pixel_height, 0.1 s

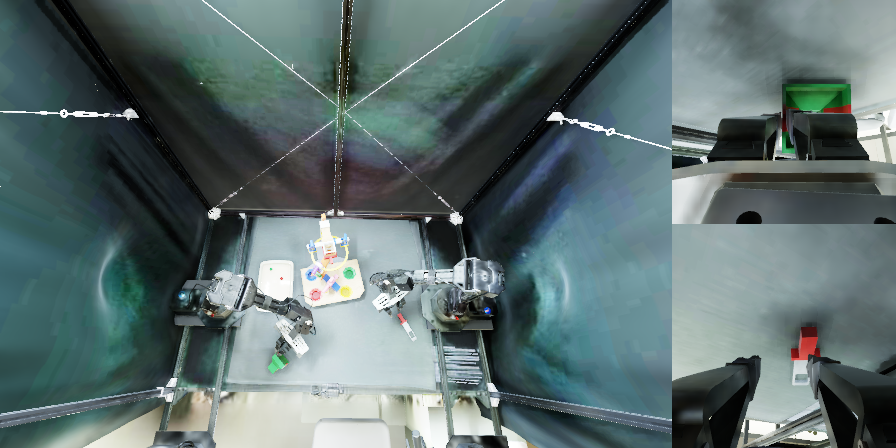R 267 1187 184, 24 89 -38, 87 -2 49, 31. L -197 1206 32, -51 71 -49, 70 1 -71, 3. Camera 1240, 2 90 44, 100 -2 0

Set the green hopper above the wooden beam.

R394312053500500500501 L277353048500500500497
